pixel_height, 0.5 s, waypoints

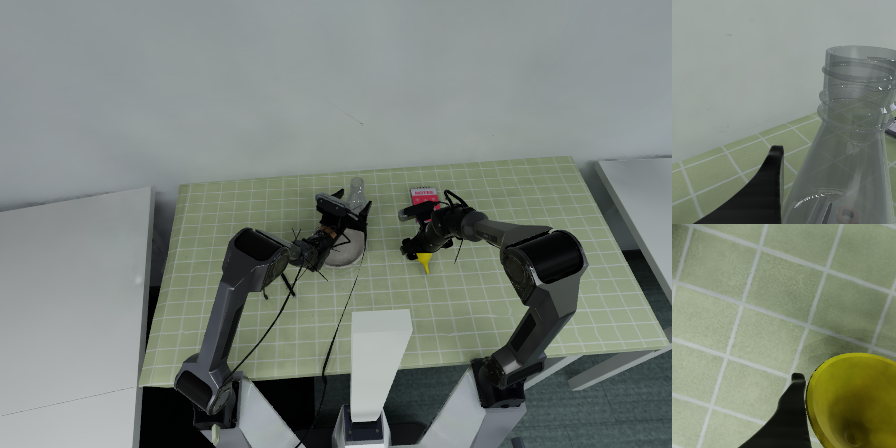R 197 887 525, -9 96 25, 94 0 35, 68. L 28 850 661, 51 9 86, 86 0 -51, 79. Camera 930, -2 82 56, 100 3 0

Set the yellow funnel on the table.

R418248031476500491499 L357196076499500501497
